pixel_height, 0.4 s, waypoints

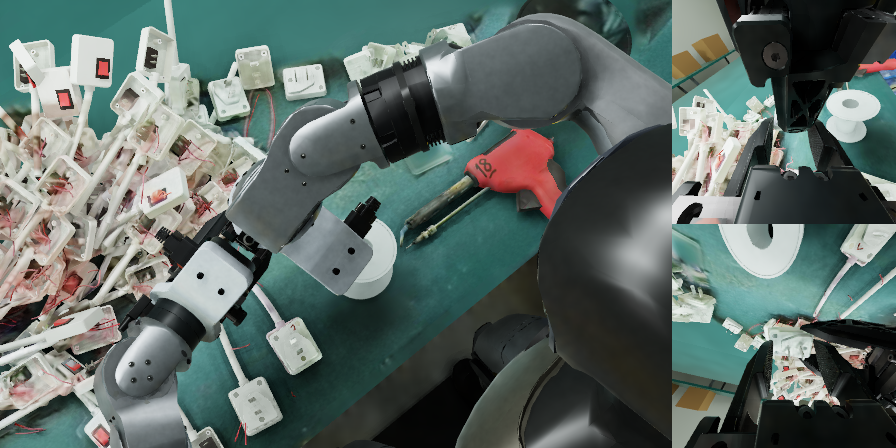R -68 653 241, -15 94 29, -60 15 -79, 43. L -80 658 230, 48 28 83, 78 31 -55, 34. Camera 770, -1 94 33, 100 1 0

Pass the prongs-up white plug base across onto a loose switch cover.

R267211117500500500513 L255225111500500500492
